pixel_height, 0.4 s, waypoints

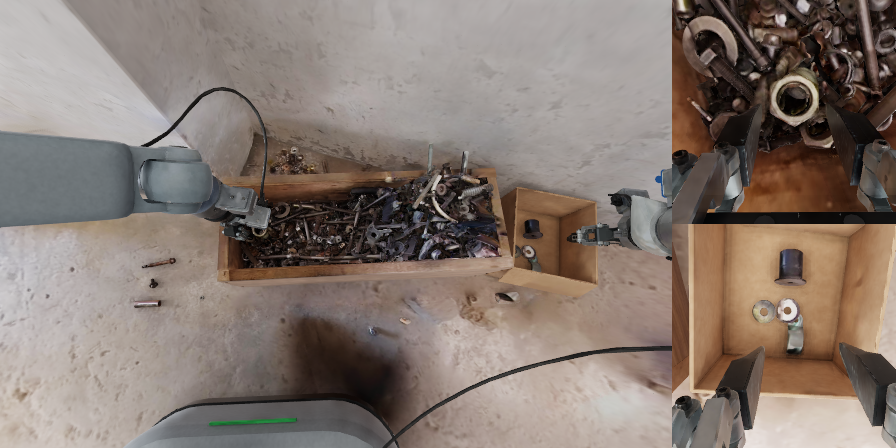R 530 648 149, 10 98 15, 99 -9 -7, 51. L -192 721 196, 14 99 3, -17 5 -98, 42. Camera 868, 0 96 27, 100 0 0

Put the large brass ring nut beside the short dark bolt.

R583239221500500500501 L258229133500500500501
